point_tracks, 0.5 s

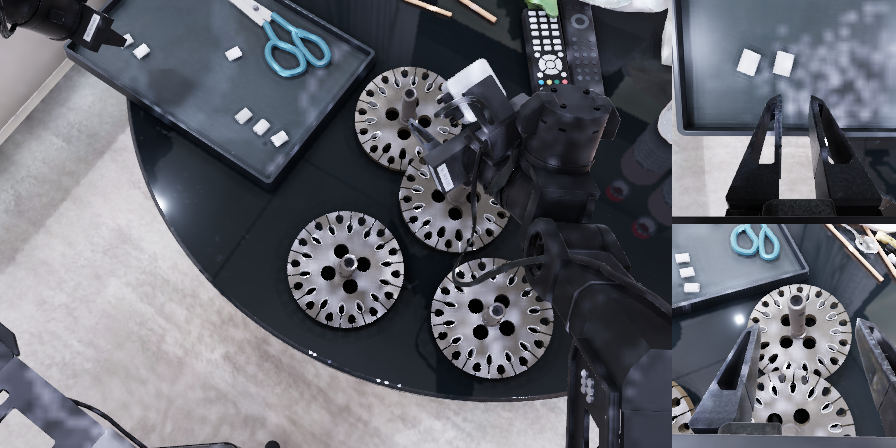R 113 -120 711, -42 -58 70, 83 -56 3, 59. L -281 -234 839, 34 2 94, 82 48 -30, 17. Camera 777, 0 -35 -93
0: (511.4, 170.0, 0.627)
1: (412.3, 131.0, 0.709)
2: (474.2, 89.6, 0.712)
10: (38.0, 4.9, 0.726)
11: (121.3, 41.9, 0.833)
12: (100.1, 30.2, 0.844)

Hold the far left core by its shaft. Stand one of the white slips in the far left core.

0: (490.6, 175.3, 0.631)
1: (402.2, 128.2, 0.716)
2: (468.7, 93.2, 0.716)
10: (39.4, 7.2, 0.733)
11: (122.5, 30.6, 0.840)
12: (98.8, 43.3, 0.852)
